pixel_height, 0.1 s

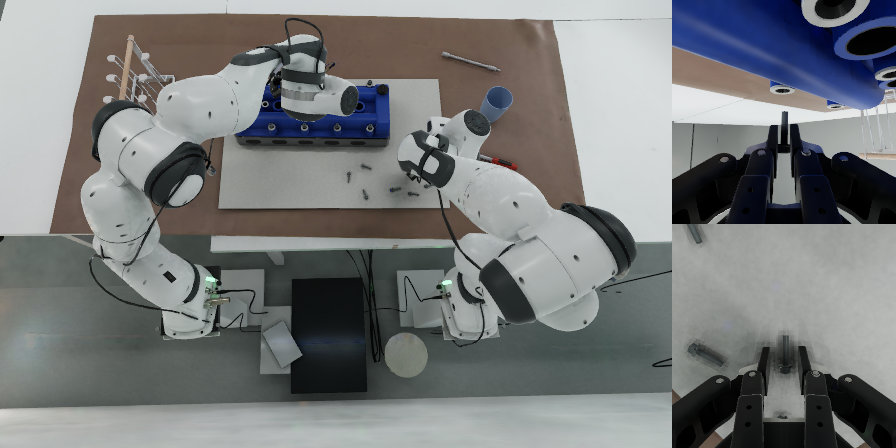R 228 1125 503, -25 96 8, 68 12 73, 27. L -181 1008 758, -63 51 59, -69 -1 -72, 12. Camera 1149, 0 96 29, 100 0 0

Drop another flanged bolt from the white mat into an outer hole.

R412172023500500500501 L275077130500500500488
